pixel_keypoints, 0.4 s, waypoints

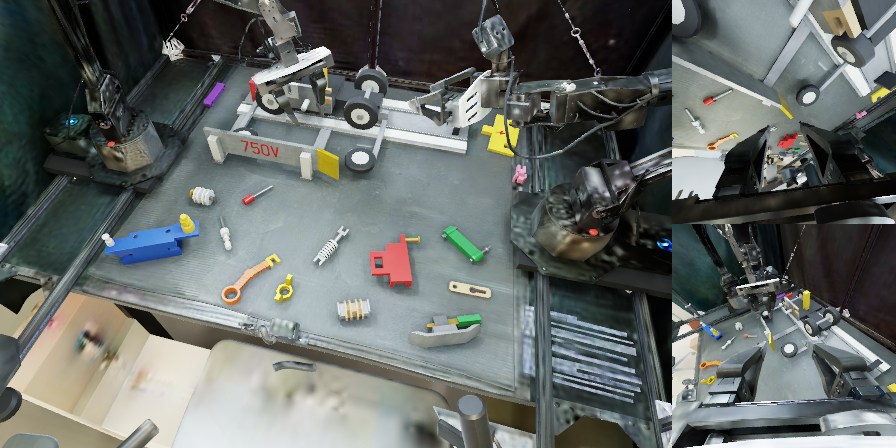R 152 -219 721, -74 -26 62, 65 -52 56, 59. L -54 -215 839, 25 70 67, 89 -44 13, 43. Camera 708, -1 -59 -81

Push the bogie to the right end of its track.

R656319500576322500600298500 L438153508479229507463253488
